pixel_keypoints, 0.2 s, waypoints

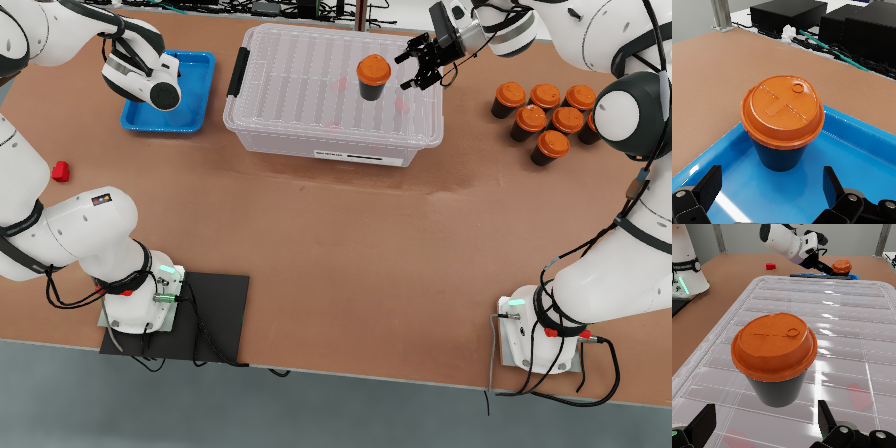R 168 -404 1017, -82 30 49, -11 -92 37, 89. L -583 -476 1211, -44 -45 78, 85 -49 20, 89. Camera 1038, 1 -37 -93

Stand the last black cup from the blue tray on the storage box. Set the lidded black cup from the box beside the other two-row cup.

R593247506555306506549256508 L323285524338267524305289523
